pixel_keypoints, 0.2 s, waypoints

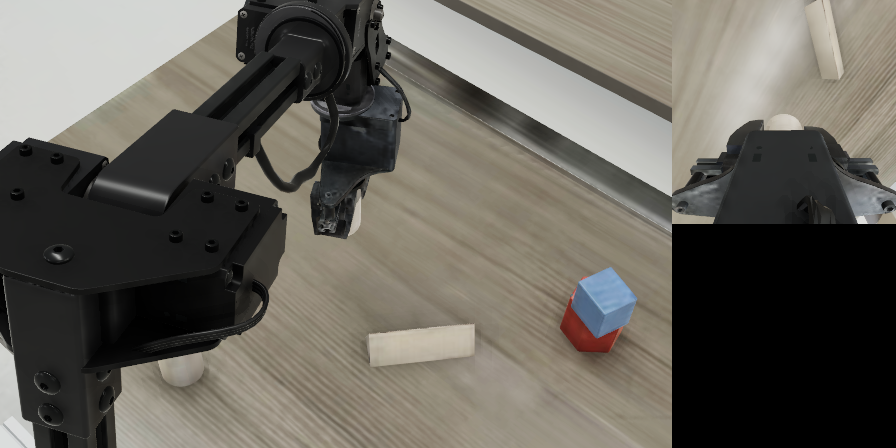R 3 -15 670, 0 65 76, -19 74 -64, 29. Camera 595, 0 -65 -76

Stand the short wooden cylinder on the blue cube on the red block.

R565250466560425469553497474
